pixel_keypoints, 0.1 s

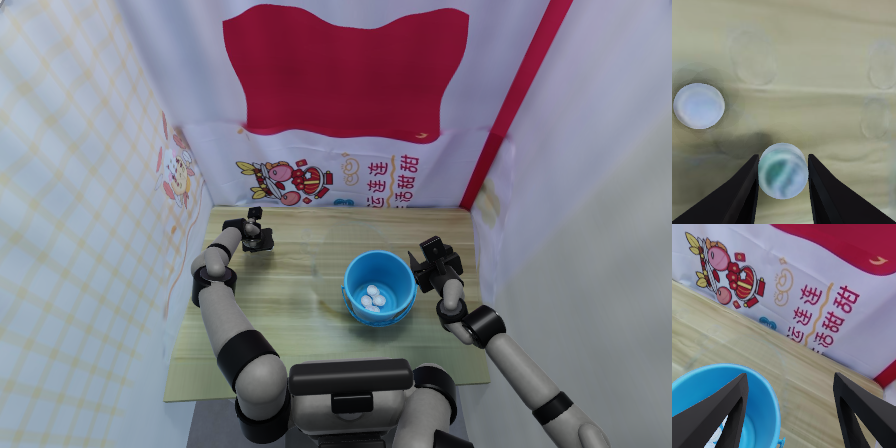R 204 62 883, -29 -56 78, 89 -46 0, 55. L -236 68 1281, 22 20 95, 97 -15 -20, 31. Camera 1179, -1 -54 -84

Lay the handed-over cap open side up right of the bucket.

R605585524563551519592525524 L414519490438525488427528489
